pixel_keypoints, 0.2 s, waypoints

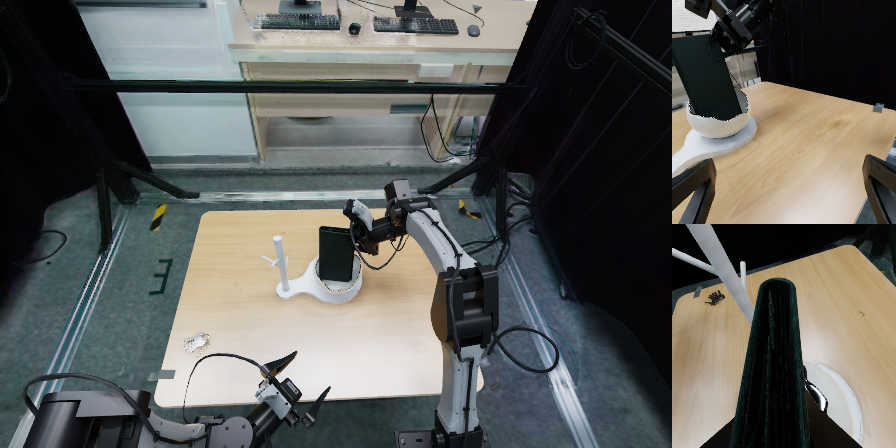R 17 47 860, -87 30 39, 12 -64 76, 15. L -58 312 694, 67 -53 51, 73 58 -36, 97. Camera 885, 3 -62 -78

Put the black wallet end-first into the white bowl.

R551506515509529519509522506 L428794500494757498453691501
